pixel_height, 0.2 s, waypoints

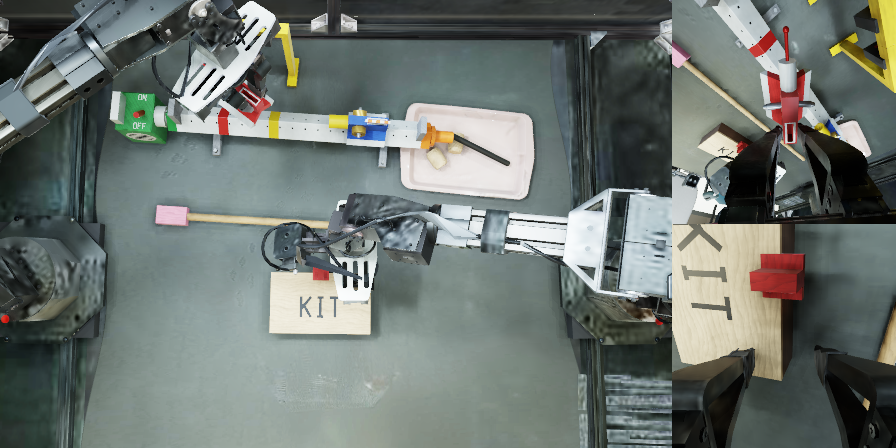R 40 856 14, 2 96 -28, 2 28 96, 42. L -106 708 245, 12 99 -10, 61 1 79, 14. Camera 897, 1 99 10, 100 -1 0

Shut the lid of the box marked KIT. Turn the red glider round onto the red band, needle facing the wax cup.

R356271039500500500501 L241088215500550498486
